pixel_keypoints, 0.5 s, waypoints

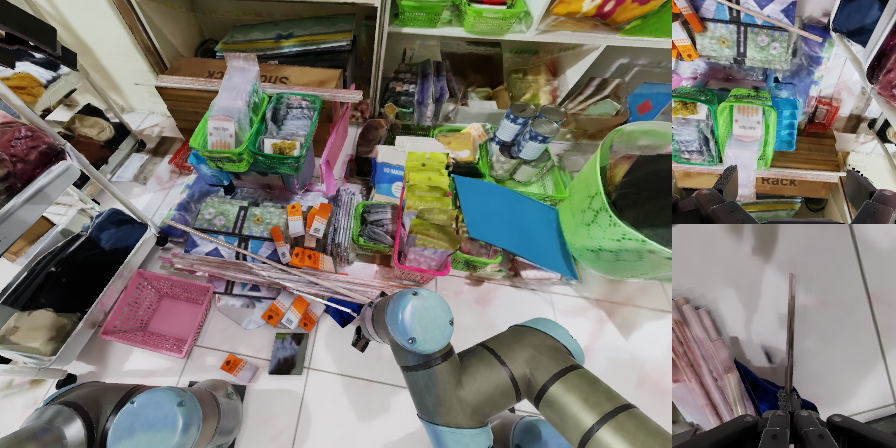R 64 220 622, -14 34 93, -53 77 -36, 2. L -409 -227 384, 6 -4 100, -100 -4 6, 87. Camera 750, -3 -51 -86

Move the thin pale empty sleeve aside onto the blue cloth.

R582693505568695491566705492 L106158501
